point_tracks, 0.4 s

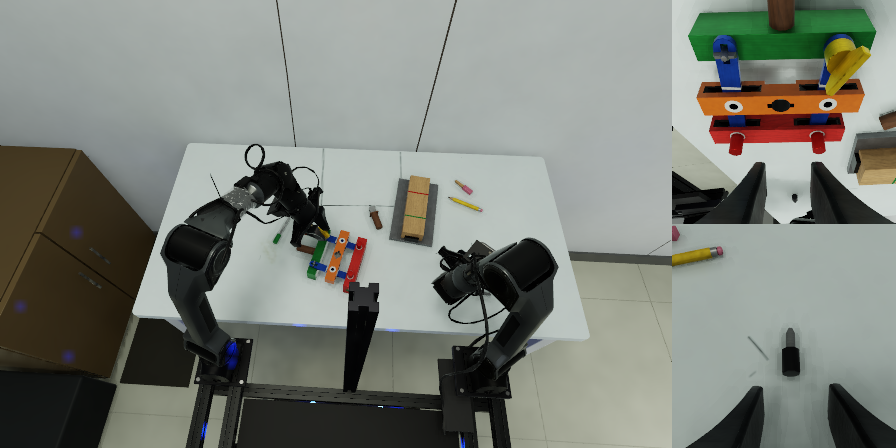R 371 101 1049, 53 -17 83, 73 59 -34, 37. L -36 21 987, 48 56 67, 31 -83 46, 25. Camera 1016, -1 -49 -87
0: (462.3, 273.7, 0.950)
1: (465.1, 255.0, 1.059)
2: (483.0, 268.2, 1.040)
10: (295.7, 203.9, 0.906)
11: (324.7, 224.8, 0.997)
12: (318.9, 239.6, 0.976)

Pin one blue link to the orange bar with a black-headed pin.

0: (465.1, 270.9, 0.972)
1: (467.8, 252.9, 1.081)
2: (485.3, 266.0, 1.061)
10: (295.6, 204.0, 0.906)
11: (324.8, 224.7, 0.997)
12: (318.8, 239.8, 0.976)
